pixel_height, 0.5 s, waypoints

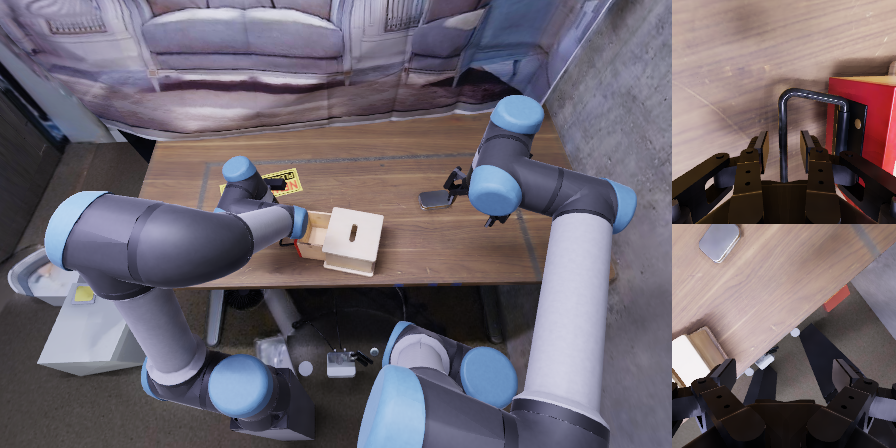R 283 736 466, 0 100 -1, 75 -1 -66, 85. L -186 1014 582, 26 96 -6, 94 -26 -20, 30. Camera 1057, -2 86 51, 100 3 0

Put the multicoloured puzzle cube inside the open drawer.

R470212321 L276219106500500501501
